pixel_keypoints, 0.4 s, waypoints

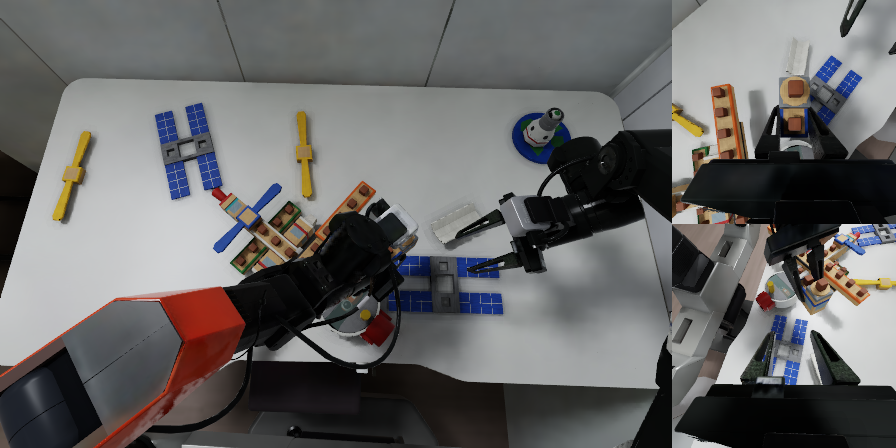R 193 39 551, -79 35 50, -20 -92 33, 45. L 89 39 595, 61 -21 76, 61 74 -29, 31. Camera 690, 0 -32 -95

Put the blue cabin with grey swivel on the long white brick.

R723497500640572501627513499 L489586396518519443505513423
